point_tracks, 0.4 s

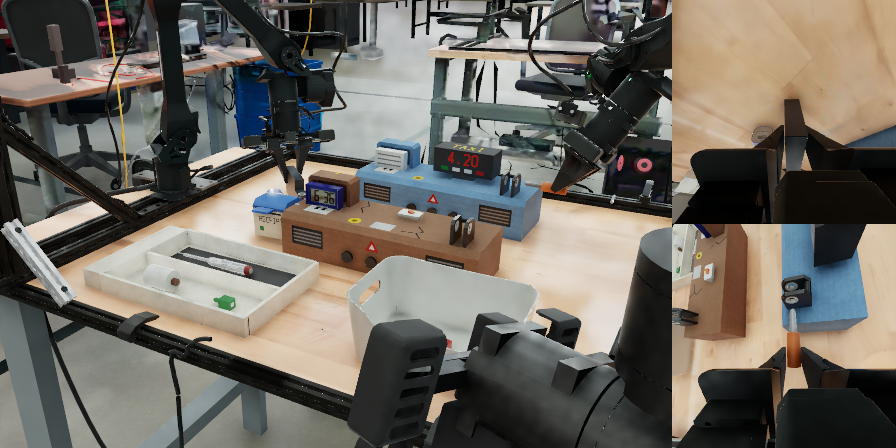R 357 -61 995, -53 75 39, 52 -7 85, 14. L -87 -93 1236, 10 99 5, 97 -11 23, 18. Camera 426, -1 -92 -38
0: (613.4, 124.1, 0.948)
1: (558.0, 185.7, 0.980)
2: (562.5, 185.3, 1.009)
10: (285.7, 115.9, 1.230)
11: (301.4, 175.8, 1.240)
12: (282.6, 177.6, 1.231)

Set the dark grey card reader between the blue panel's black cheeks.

0: (613.4, 124.0, 0.948)
1: (558.9, 185.5, 0.986)
2: (561.6, 185.2, 1.003)
10: (284.8, 102.0, 1.219)
11: (295.9, 163.0, 1.227)
12: (285.8, 163.8, 1.222)
